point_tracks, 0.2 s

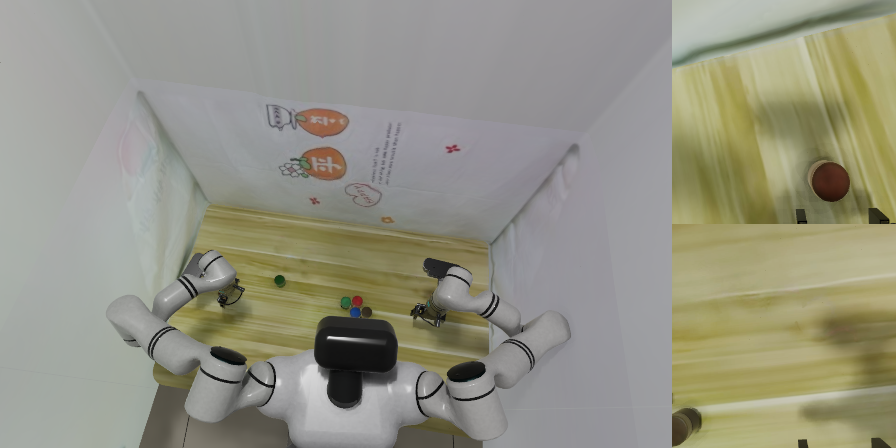R 264 275 1164, 0 44 90, 97 21 -10, 56. L -332 221 1251, -13 37 92, 40 -83 39, 56. Camera 1280, 0 -43 -90
0: (435.4, 307.8, 1.056)
1: (413.3, 314.8, 1.168)
2: (439.1, 321.0, 1.160)
10: (225.9, 285.8, 1.141)
11: (236.6, 283.7, 1.266)
12: (224.4, 305.4, 1.236)

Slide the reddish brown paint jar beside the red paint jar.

0: (435.4, 307.8, 1.056)
1: (413.3, 314.7, 1.168)
2: (439.3, 320.9, 1.160)
10: (219.5, 284.0, 1.158)
11: (230.7, 282.2, 1.283)
12: (218.6, 303.6, 1.253)
